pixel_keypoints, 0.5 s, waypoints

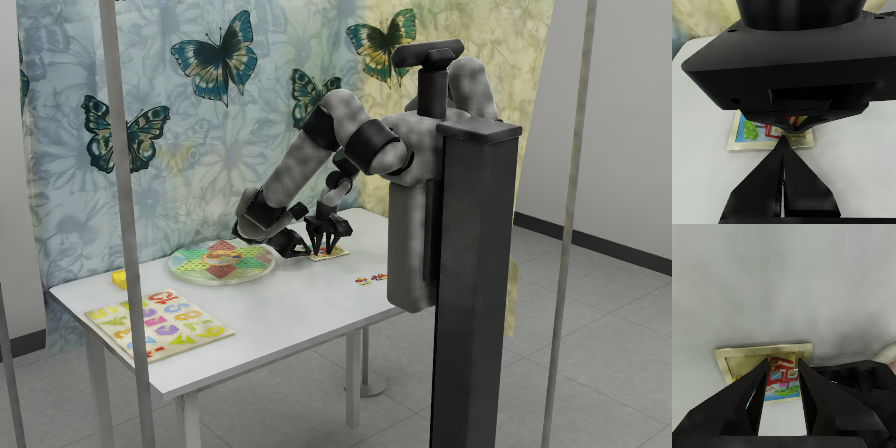R -37 72 2141, -11 95 28, -86 5 -50, 36. L -77 75 2136, 73 37 58, 46 36 -81, 0. Camera 818, 0 -94 -34

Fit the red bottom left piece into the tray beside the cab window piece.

R496475504492539497485539506 L437529498473557497470553497
